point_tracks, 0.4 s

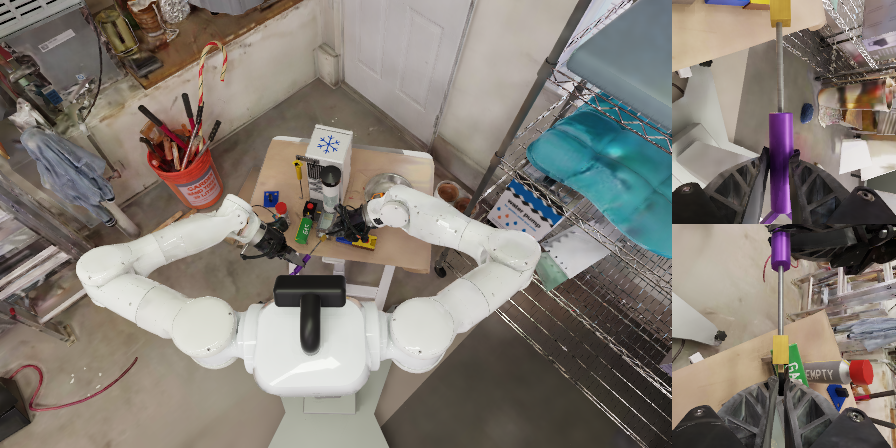R -25 28 1190, -73 31 61, -61 -69 -38, 1. L -107 120 1141, 70 56 45, 52 3 -85, 16. Camera 1199, 0 -45 -89
0: (357.6, 220.9, 1.116)
1: (329.9, 235.5, 1.194)
2: (325.6, 230.7, 1.186)
10: (268.1, 242.9, 1.087)
11: (302.4, 265.5, 1.126)
12: (297.0, 264.0, 1.157)

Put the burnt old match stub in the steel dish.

0: (360.1, 218.1, 1.122)
1: (332.4, 232.7, 1.199)
2: (328.4, 228.2, 1.191)
10: (268.2, 242.8, 1.087)
11: (301.3, 265.1, 1.133)
12: (298.3, 264.3, 1.150)
